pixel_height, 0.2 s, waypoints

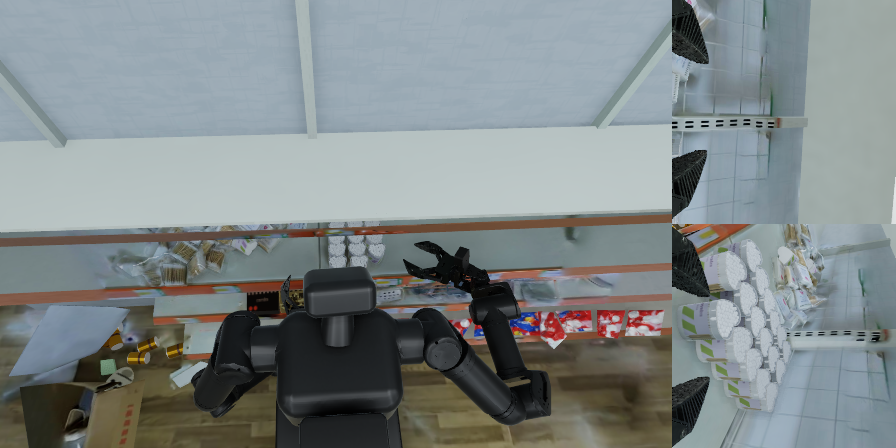R 251 1168 565, -78 27 56, 59 5 80, 73. L -109 1186 495, 1 -50 87, 100 0 -2, 78. Camera 1289, 0 87 50, 100 0 0

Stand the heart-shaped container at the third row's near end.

done
